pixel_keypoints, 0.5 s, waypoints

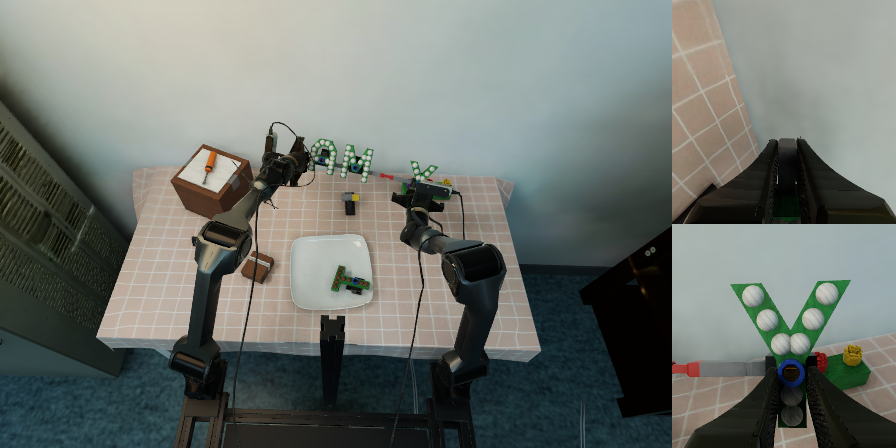R 240 -104 1102, 19 -62 76, 97 22 -6, 20. L -97 -203 1162, 24 -29 93, 18 -92 -34, 12. Camera 1019, 2 -54 -84

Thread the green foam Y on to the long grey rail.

R583485500580447500590451500 L454409501469396503467406499
